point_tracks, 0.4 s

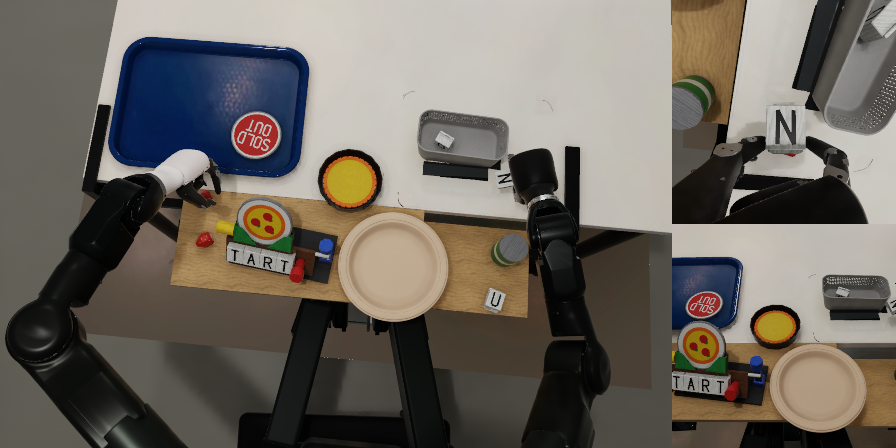R 355 -92 1187, 7 5 100, -16 -98 6, 32, tips 0 98 183, 1 145 181, -8 100 123, -30 101 120, -51 110 120. L -228 -48 1136, 46 49 74, 17 -87 47, 20, tips 12 112 183, 12 147 184, 14 106 127, 37 110 123, 59 116 121. Camera 1233, 0 -22 -98
0: (529.1, 169.6, 1.068)
1: (516.4, 190.9, 1.186)
2: (511.7, 165.1, 1.189)
3: (0.000, 0.098, 0.183)
4: (0.001, 0.145, 0.181)
5: (-0.008, 0.100, 0.123)
6: (-0.030, 0.101, 0.120)
7: (-0.051, 0.110, 0.120)
10: (174.5, 162.9, 1.047)
11: (218.8, 189.7, 1.145)
12: (213.3, 207.6, 1.126)
13: (0.012, 0.112, 0.183)
14: (0.012, 0.147, 0.184)
15: (0.014, 0.106, 0.127)
16: (0.037, 0.110, 0.123)
17: (0.059, 0.116, 0.121)

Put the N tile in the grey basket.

0: (503.8, 158.6, 1.060)
1: (507.9, 171.2, 1.174)
2: (500.2, 153.9, 1.177)
3: (0.000, 0.097, 0.183)
10: (174.6, 163.0, 1.047)
11: (219.3, 188.8, 1.146)
12: (213.0, 208.8, 1.125)
13: (0.012, 0.112, 0.182)
